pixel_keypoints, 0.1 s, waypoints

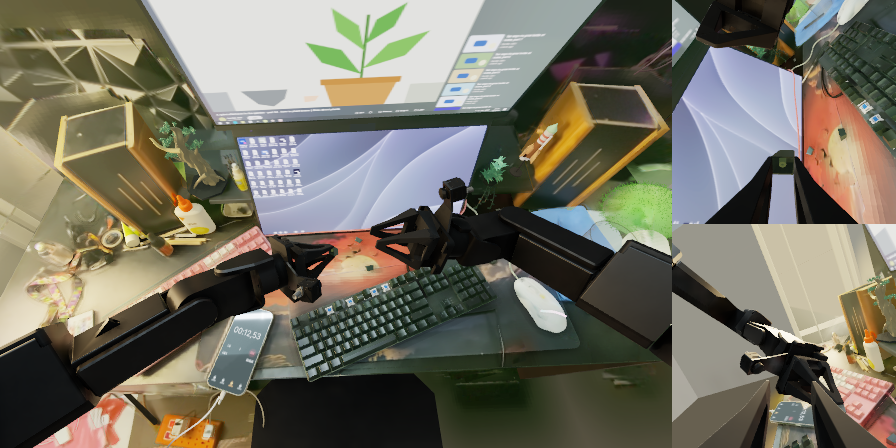R 69 20 461, -97 -4 -22, -16 -60 79, 31. L -16 51 537, 82 -26 51, 10 94 32, 16. Base. Camera 655, -1 -51 -86

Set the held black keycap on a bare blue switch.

R613523500549538496540504504 L427582497494550460491528456 B500500500
